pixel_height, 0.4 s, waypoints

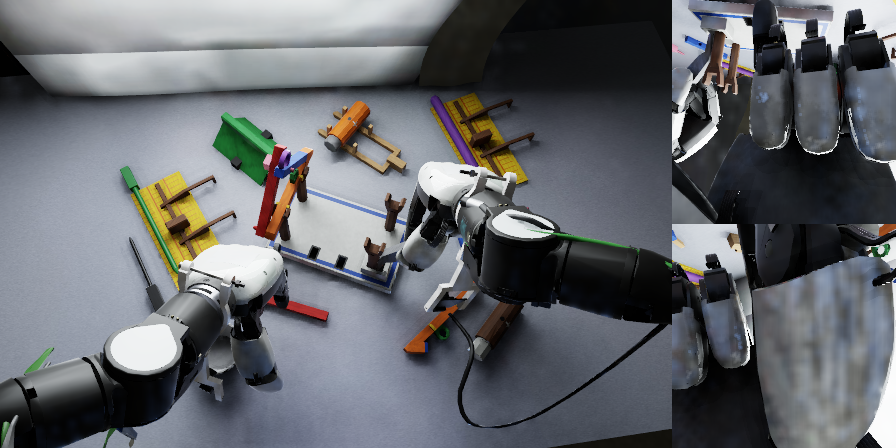R 88 654 247, -57 81 -14, -26 -34 -91, 12, tips 24 91 78, 27 57 84, 23 74 8, 40 72 -2, 58 70 -13. L -72 664 141, 65 72 -25, 1 31 95, 90, tips 31 -132 70, 34 -18 82, 15 -76 6, 30 -74 -6, 46 -72 -18. Camera 744, 0 92 40, 100 0 0

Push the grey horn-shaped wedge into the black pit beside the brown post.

R408249084500500502488t500500500i500500500 L275337080500500500506t500500500i500500500
